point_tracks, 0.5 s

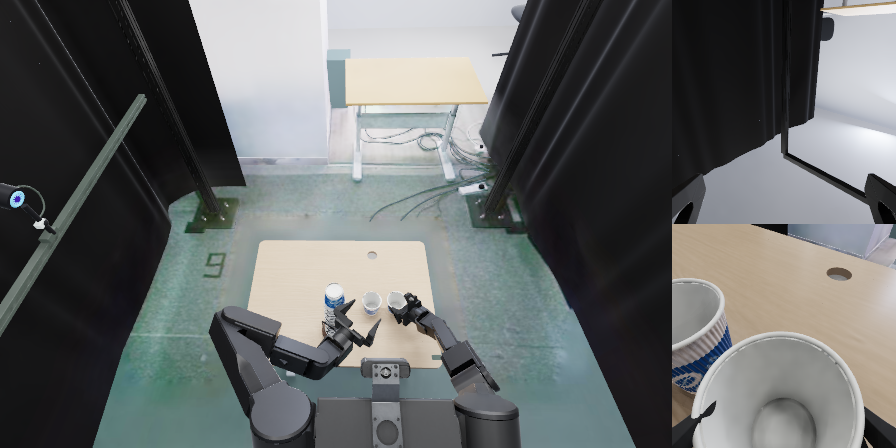R 252 325 1452, -55 -29 78, 79 -49 37, 72. L 93 275 1106, 65 -60 46, -76 -50 42, 98. Camera 1416, -2 -62 -78
0: (418.8, 317.4, 1.358)
1: (389.2, 309.6, 1.435)
2: (405.3, 296.7, 1.469)
10: (340.8, 341.0, 1.050)
11: (351.0, 300.9, 1.130)
12: (380.9, 323.8, 1.081)

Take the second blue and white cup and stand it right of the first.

0: (417.9, 317.9, 1.364)
1: (388.7, 310.0, 1.442)
2: (404.3, 297.4, 1.475)
10: (340.9, 341.0, 1.050)
11: (350.9, 300.7, 1.130)
12: (381.3, 324.0, 1.080)
